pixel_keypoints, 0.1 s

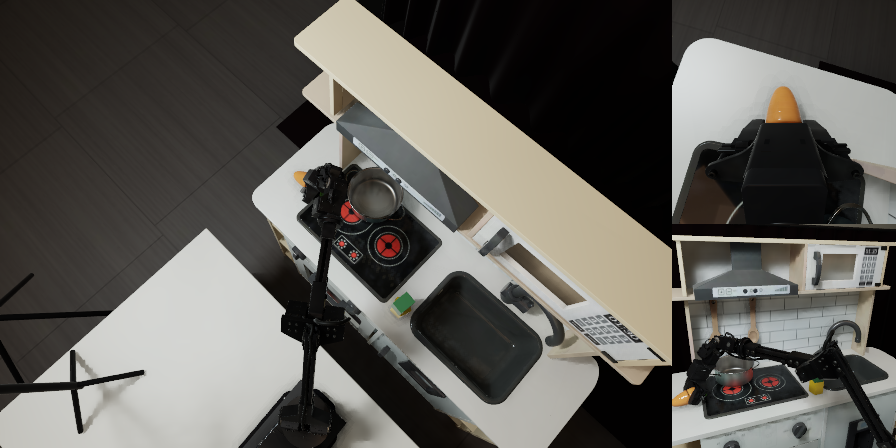R -53 -92 1046, -34 -12 93, 53 -85 8, 37. Camera 993, -1 -30 -95

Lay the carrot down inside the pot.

R496435463473444468485418467
